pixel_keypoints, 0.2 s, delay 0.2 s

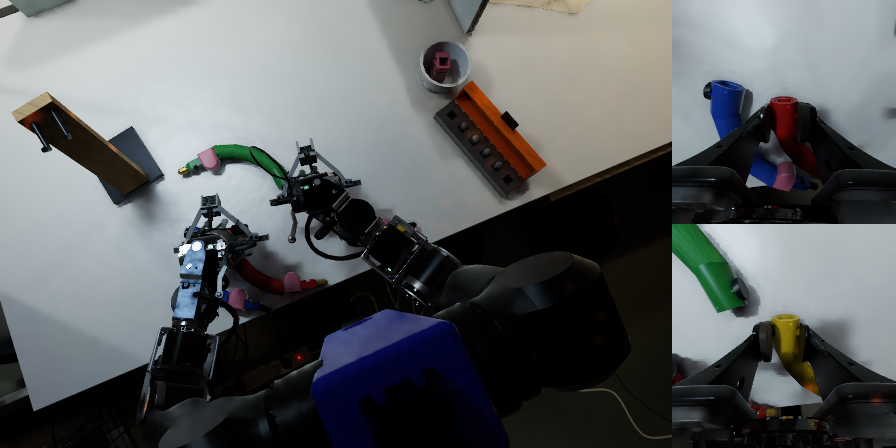R -39 -65 916, -7 -10 99, 97 -23 4, 30. L -207 27 902, -5 -11 99, 99 -14 3, 30. Camera 919, 0 -16 -99

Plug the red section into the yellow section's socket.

R502462466489464470498457470 L400491495416481495406483497
